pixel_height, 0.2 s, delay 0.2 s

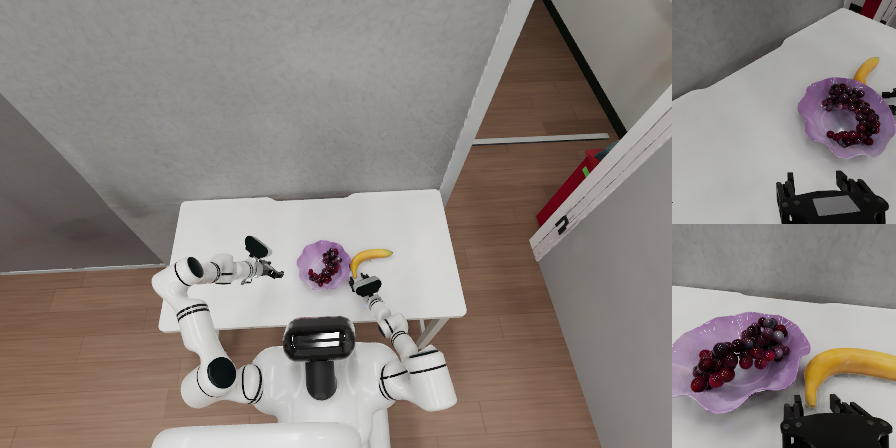R 67 1440 580, -29 59 76, 93 0 36, 40. L -249 1319 571, 30 86 40, 79 0 -61, 58. Camera 1468, -1 87 50, 100 1 0

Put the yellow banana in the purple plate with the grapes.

R356277022500500501499 L274269149500500500501
